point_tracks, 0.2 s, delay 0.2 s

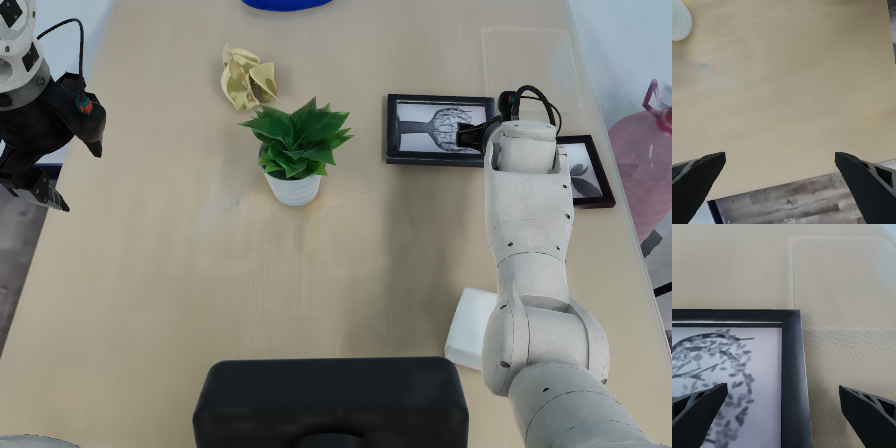R 282 -165 1067, 4 -31 95, 100 4 -3, 79. L -312 -58 695, 2 52 85, -27 83 -50, 79. Camera 847, -1 -53 -85
0: (504.7, 146.1, 0.953)
1: (462.6, 133.2, 1.069)
2: (516.7, 135.2, 1.066)
10: (28.0, 105.5, 0.592)
11: (54.5, 208.6, 0.670)
12: (94.9, 143.9, 0.719)

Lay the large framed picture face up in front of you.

0: (507.1, 143.2, 0.959)
1: (465.2, 130.4, 1.074)
2: (519.5, 132.4, 1.070)
10: (28.1, 105.4, 0.592)
11: (54.5, 208.6, 0.670)
12: (95.1, 143.6, 0.719)
